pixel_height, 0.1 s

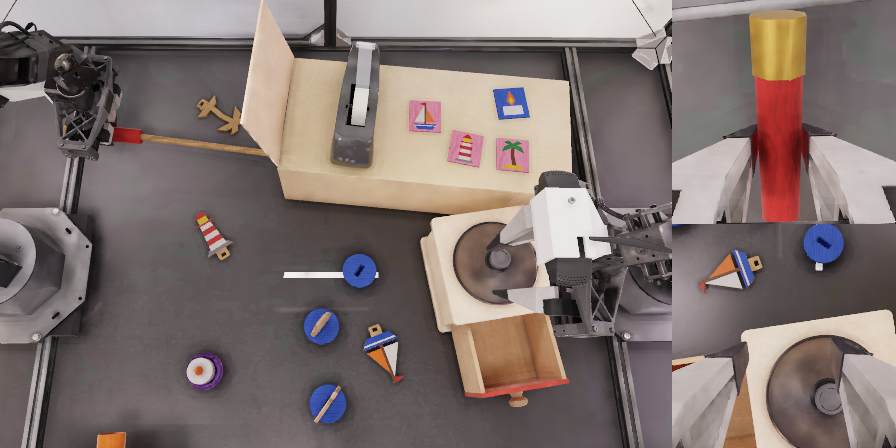R 194 544 121, -57 82 0, -1 -1 100, 44. L -351 736 379, -7 100 1, 9 -1 100, 22. Camera 795, 1 95 30, 100 -1 0

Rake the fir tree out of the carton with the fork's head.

R511268252500500500499 L093137056498501501478
